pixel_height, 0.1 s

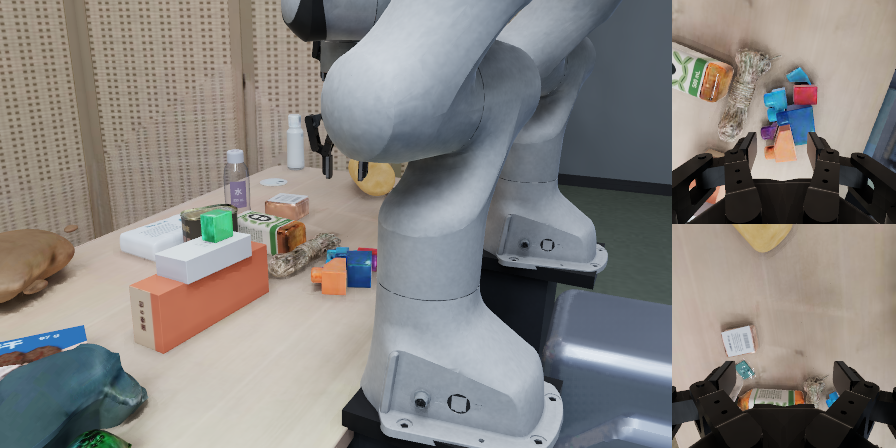R 18 125 1233, -2 100 1, 84 2 -55, 85. L 15 242 959, -3 100 -3, 97 2 -23, 46. Camera 424, 0 33 94, 100 0 0

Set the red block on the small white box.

R349078301499497497501 L366187147503498497500
